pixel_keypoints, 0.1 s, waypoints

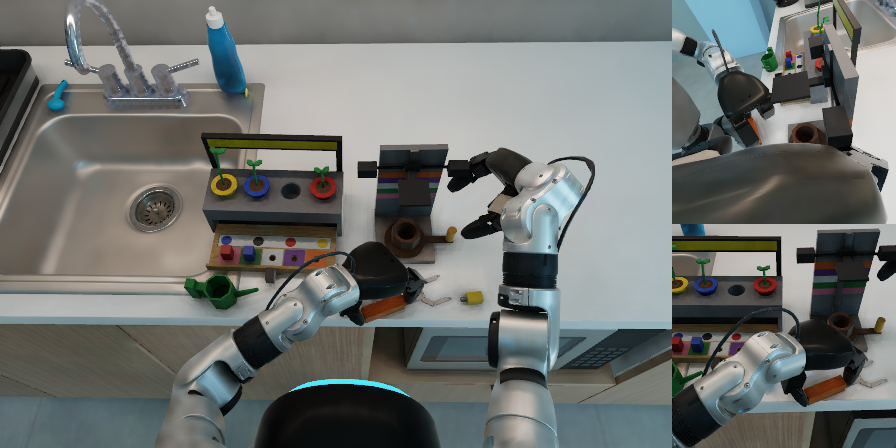R 175 -27 694, -86 38 35, -1 -69 72, 91, tips -44 28 119, -48 130 116, -61 44 48. L 77 132 738, 22 79 58, 93 -34 11, 67, tips 43 47 124, 47 123 118, 60 45 47. Camera 722, -2 -51 -86

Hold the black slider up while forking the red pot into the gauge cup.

R709405468631502467616422475t500501500i500499500 L526536453565615457518643458i500500500
